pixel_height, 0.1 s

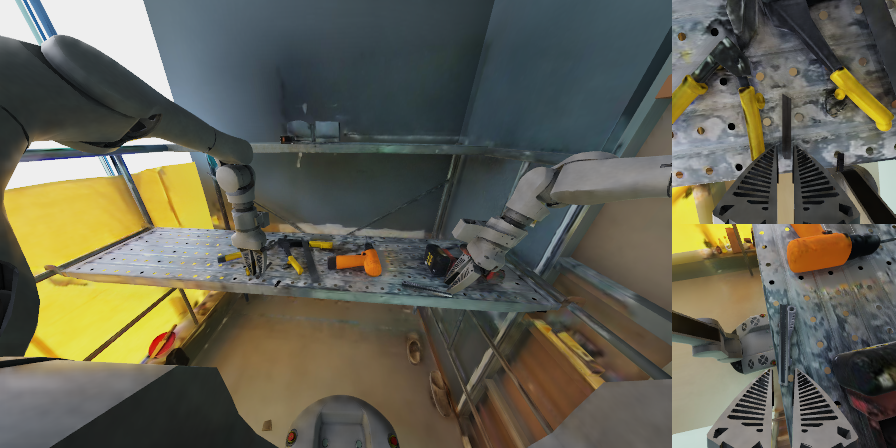R 356 415 446, -33 94 10, 29 0 96, 30. L -276 440 534, 0 100 0, 98 0 -22, 22. Base. Camera 460, 0 42 91, 100 0 0

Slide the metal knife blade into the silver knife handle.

R451285045500500500499 L257273016499499500501 B500500500
